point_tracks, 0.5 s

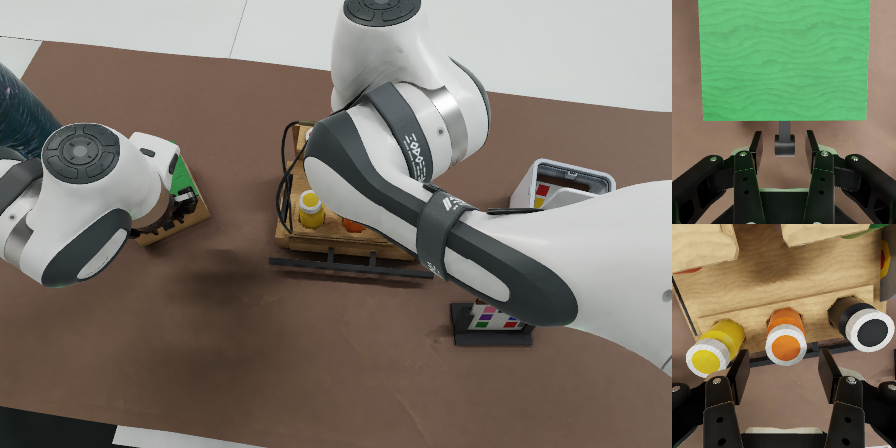R 34 -46 688, -2 43 90, 96 26 -10, 58. L -299 -2 760, -14 20 97, 88 -43 22, 44. Camera 777, 1 -42 -91
0: (363.0, 151.6, 0.579)
1: (333.9, 188.8, 0.692)
2: (381.2, 201.2, 0.684)
10: (147.2, 206.4, 0.643)
11: (184.0, 215.4, 0.767)
12: (149.0, 230.8, 0.753)

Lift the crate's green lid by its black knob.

0: (363.8, 152.4, 0.578)
1: (334.0, 189.6, 0.690)
2: (382.1, 202.2, 0.682)
10: (147.1, 206.5, 0.643)
11: (172.7, 220.5, 0.762)
12: (160.6, 225.8, 0.757)
